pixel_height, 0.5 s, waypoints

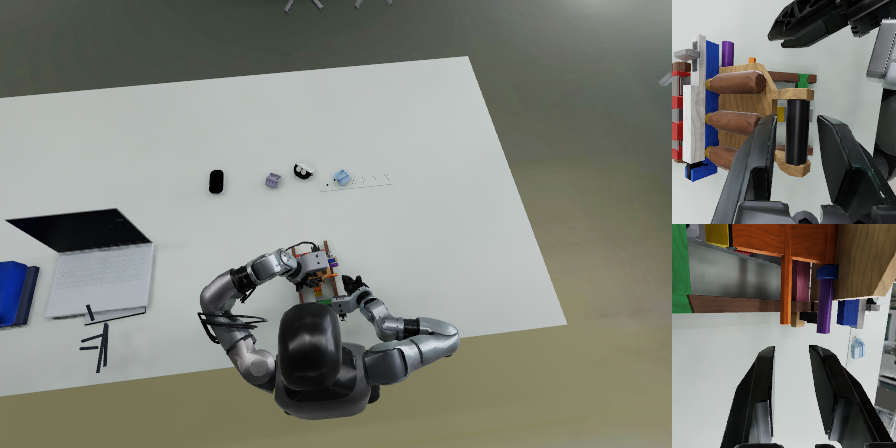R 26 1004 218, -47 63 62, -15 -75 65, 21. L -59 924 202, 50 86 -8, 21 -21 -96, 26. Camera 1083, 0 93 38, 100 0 0

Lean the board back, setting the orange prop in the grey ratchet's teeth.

R345281080500500500501 L316281157499501501507
